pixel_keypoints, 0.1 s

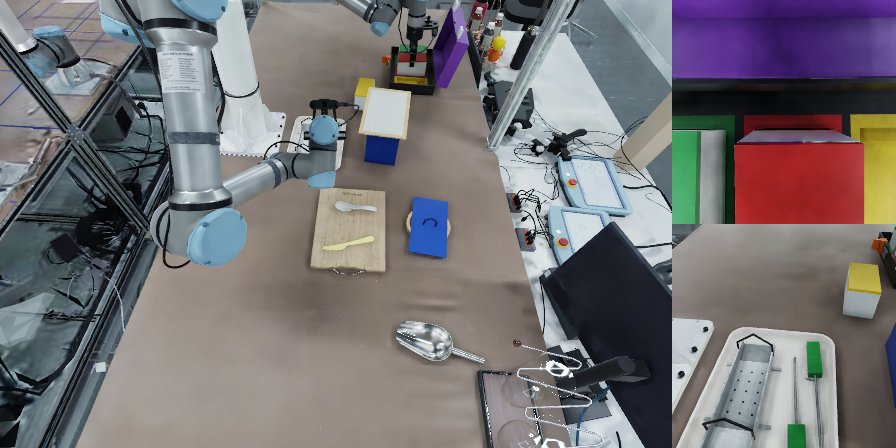R -38 -302 1200, -2 -18 98, 100 -1 2, 45. L 365 -784 1663, 7 58 81, -12 81 -57, 71. Camera 994, 1 -57 -82

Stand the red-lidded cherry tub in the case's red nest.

R489367500481371500497371500 L578221502575264509575255495
